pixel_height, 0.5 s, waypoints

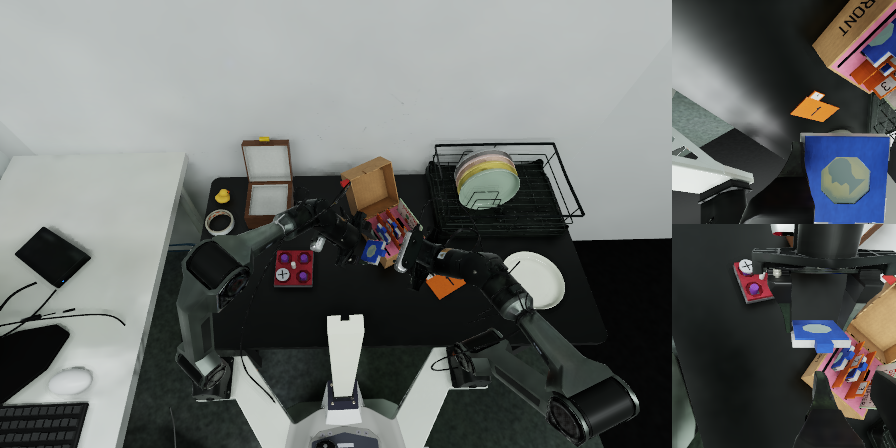R 143 789 385, -53 71 46, 38 -29 88, 31. L 69 866 439, 59 81 0, 39 -28 88, 61. Camera 1078, -1 86 51, 100 1 0

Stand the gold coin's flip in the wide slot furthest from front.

R394255279501496500499 L367250219499501499490
